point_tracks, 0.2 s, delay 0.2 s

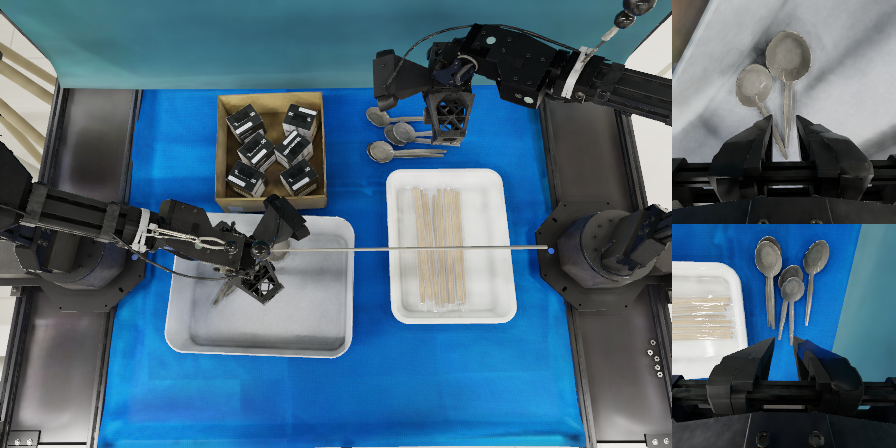R 169 -190 747, -2 13 99, -2 -99 13, 20. L -157 80 799, -3 20 98, 68 72 -13, 24. Camera 832, -1 -26 -96
0: (454.6, 82.3, 0.628)
1: (434.6, 124.8, 0.745)
2: (433.5, 102.6, 0.750)
10: (238.1, 259.6, 0.682)
11: (258.3, 276.4, 0.796)
12: (242.6, 258.6, 0.802)

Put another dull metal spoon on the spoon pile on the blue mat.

0: (506.6, 135.0, 0.538)
1: (456.6, 172.2, 0.651)
2: (454.5, 146.2, 0.655)
10: (240.6, 262.1, 0.709)
11: (258.3, 276.2, 0.824)
12: (246.0, 262.2, 0.829)
